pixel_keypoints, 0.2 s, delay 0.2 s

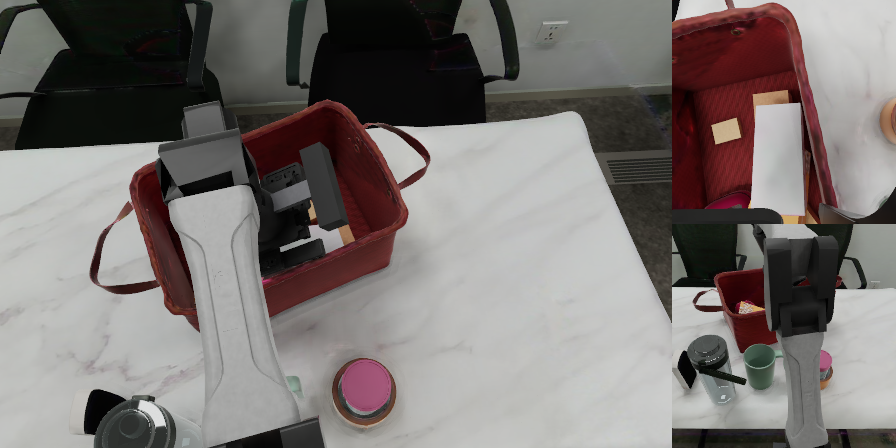R -89 25 641, 36 20 91, 25 92 -30, 67. Camera 765, -1 -47 -88

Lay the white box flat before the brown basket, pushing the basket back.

R379502546425485538440574532
